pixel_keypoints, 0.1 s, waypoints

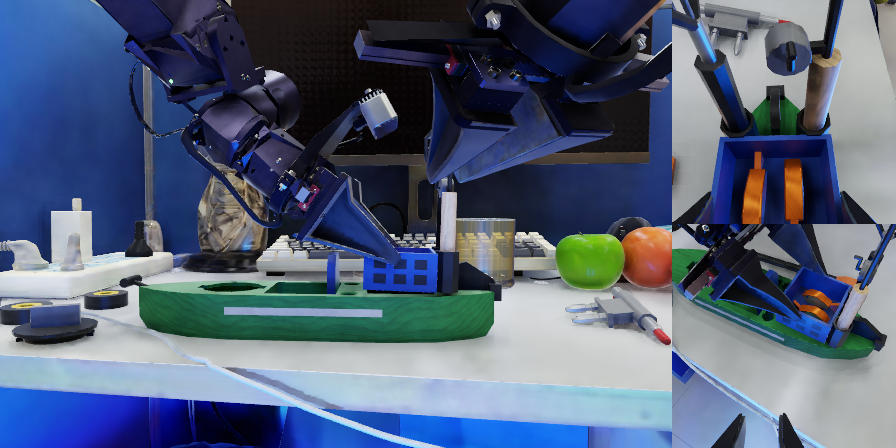R 67 -31 288, -30 55 78, 93 -2 37, 17. L 43 20 436, 81 59 -8, -12 3 -99, 60. Camera 111, 0 -100 -4

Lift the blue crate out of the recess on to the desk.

R771126504594414503641416498 L426346518535463569537464474
